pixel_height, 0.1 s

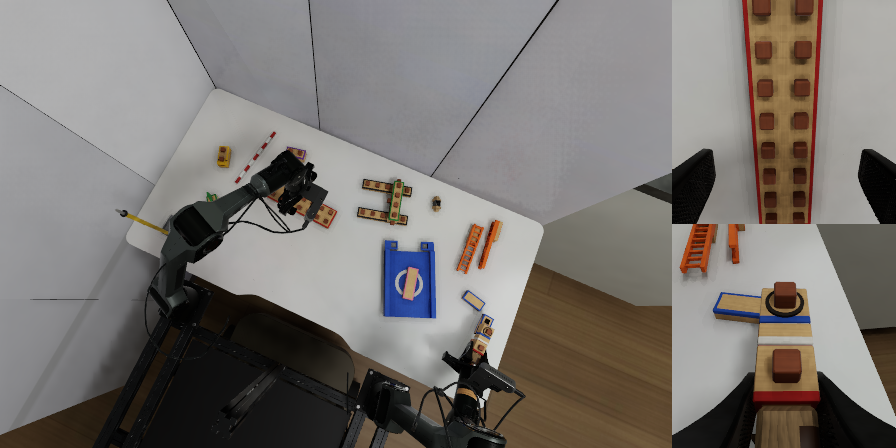R 386 1079 -109, 42 53 73, 87 0 -50, 31. L -109 1051 324, 1 100 0, -48 0 -88, 89. Camera 1151, 0 97 22, 100 0 0

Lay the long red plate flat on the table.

R478358048500510499469 L300196098501500500501
